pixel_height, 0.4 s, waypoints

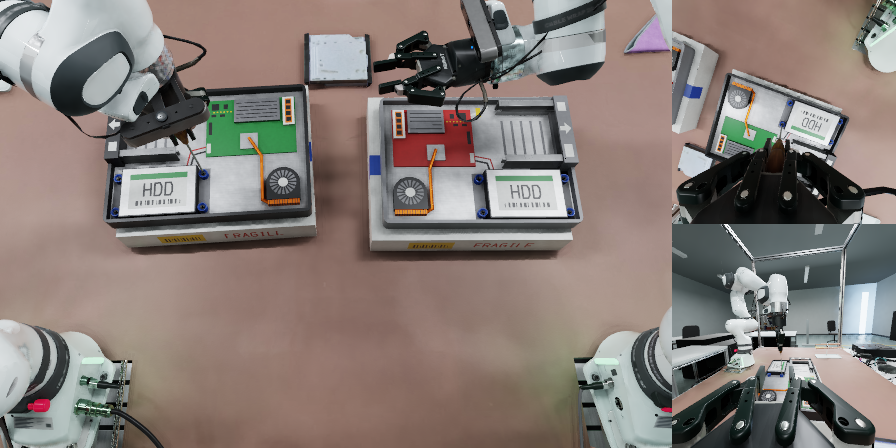R 74 741 542, -98 5 -17, -17 1 99, 39. L -269 795 465, 0 100 0, -92 0 -40, 24. Camera 1042, 0 94 35, 100 0 0

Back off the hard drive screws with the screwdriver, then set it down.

R383077301500500500501 L183146220498500501476
